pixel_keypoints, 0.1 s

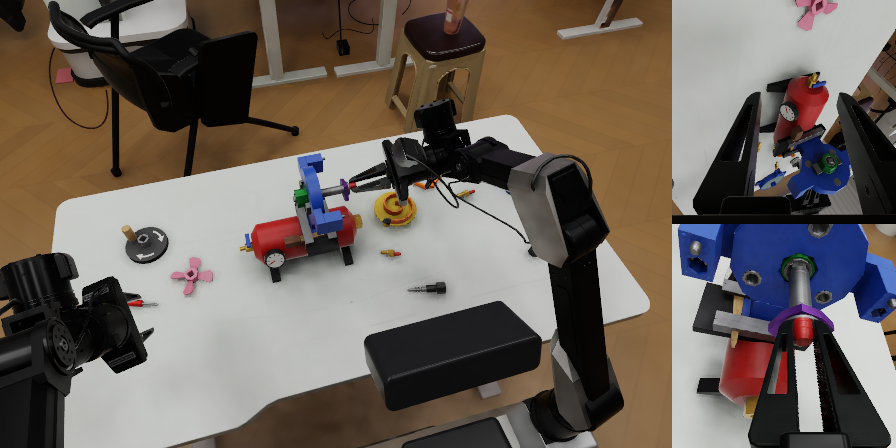R 38 -73 807, -96 28 9, -25 -94 25, 12. L -287 134 644, 2 4 100, -39 -92 5, 46. Camera 805, 0 -57 -82

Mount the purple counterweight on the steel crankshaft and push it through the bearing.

R580415500518450502515435498 L260660500297603500315669500
